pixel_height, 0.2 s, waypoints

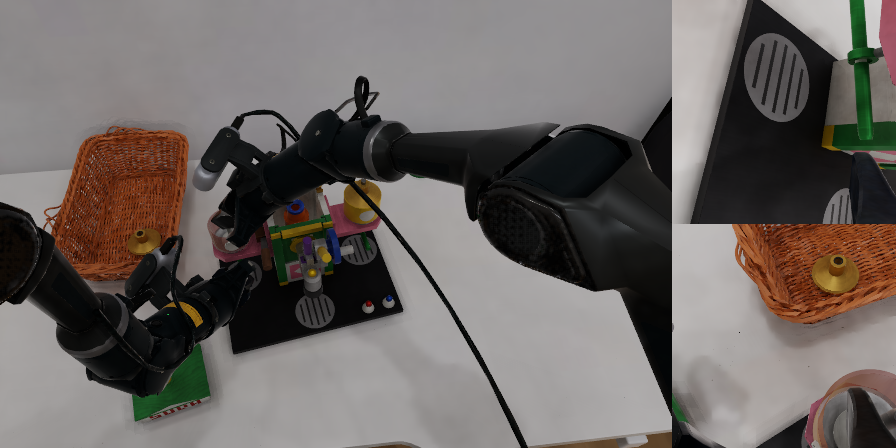R -153 519 410, -69 71 14, 21 1 98, 16. L -139 602 346, 25 63 74, 64 -68 36, 17. Camera 695, 0 80 60, 100 0 0

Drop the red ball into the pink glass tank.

R233210186500500500505 L239284093500500500501
